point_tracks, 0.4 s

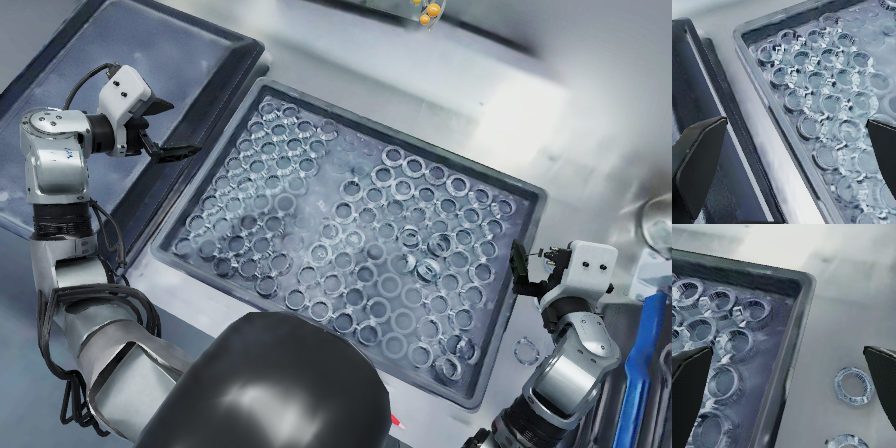R 305 39 611, 12 -65 75, 98 18 -1, 82. L -230 -143 626, 65 -23 72, 58 76 -28, 82. Camera 710, 0 -33 -94
0: (571.8, 318.5, 0.520)
1: (512.1, 244.7, 0.611)
2: (581.6, 257.0, 0.610)
10: (94.6, 134.0, 0.539)
11: (197.7, 152.1, 0.611)
12: (164.8, 104.2, 0.640)

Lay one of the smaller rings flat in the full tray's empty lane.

0: (588.0, 301.3, 0.540)
1: (534.0, 237.5, 0.642)
2: (600.4, 258.2, 0.635)
